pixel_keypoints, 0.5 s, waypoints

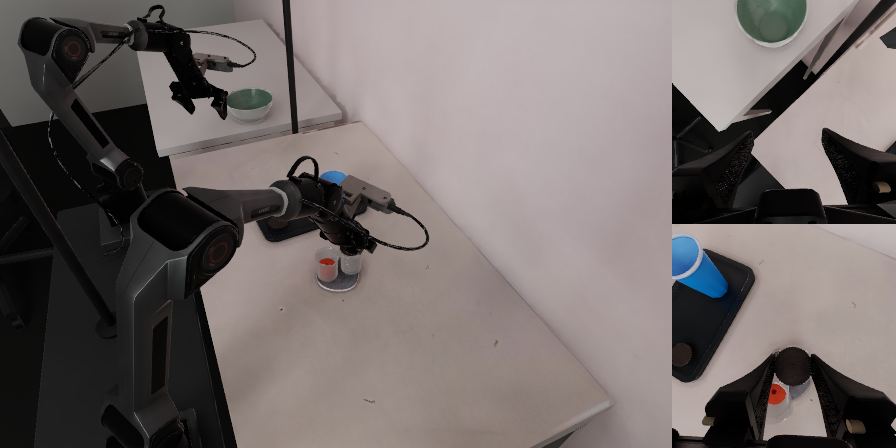R 30 40 863, 29 38 88, 79 42 -44, 44. L -342 -300 1131, 9 49 87, 95 21 -22, 94. Camera 702, 0 -73 -69

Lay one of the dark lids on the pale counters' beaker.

R497496502499518505530543499 L354278500392337499352326501
